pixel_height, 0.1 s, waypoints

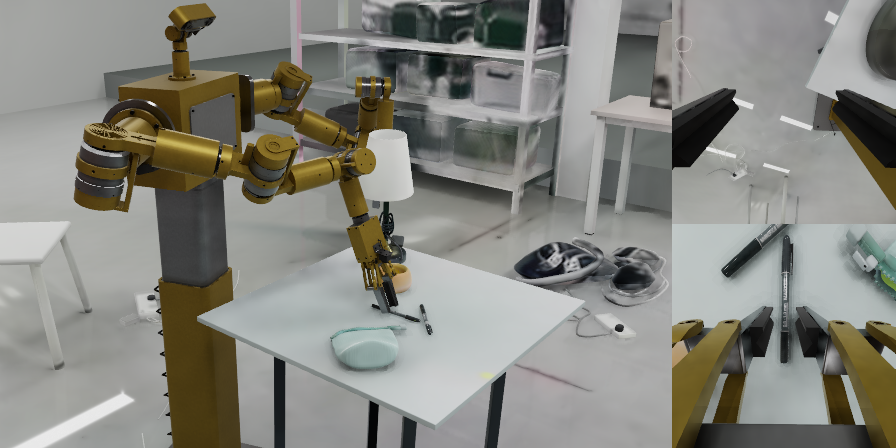R 133 838 1702, 31 94 -14, -59 8 -80, 24. L 142 758 2261, -3 100 3, -33 2 -95, 91. Camera 862, 0 34 94, 100 0 0

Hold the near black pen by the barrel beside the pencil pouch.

R389306021500500501494 L381204104500500500500
